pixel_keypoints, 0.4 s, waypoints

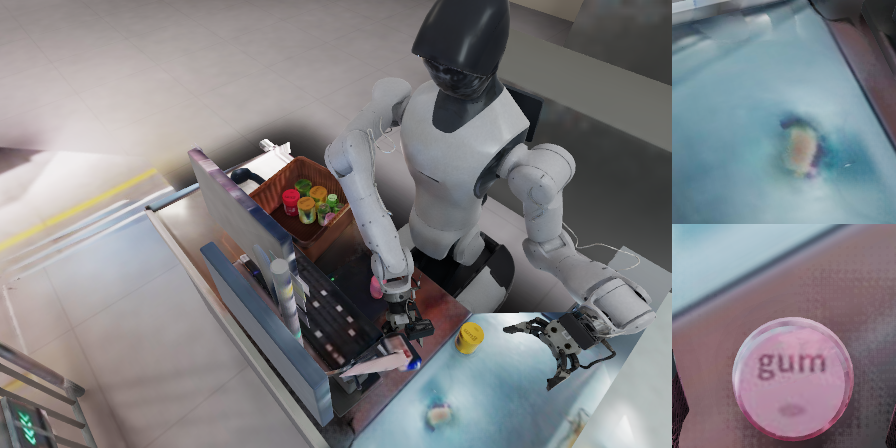R 194 346 1039, 18 98 10, -97 19 -15, 80. L 398 288 800, -89 45 -4, -39 -71 58, 121. Camera 1092, -1 -64 -77

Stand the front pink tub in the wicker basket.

R562624500577682496561688504 L733662500670670486701735516
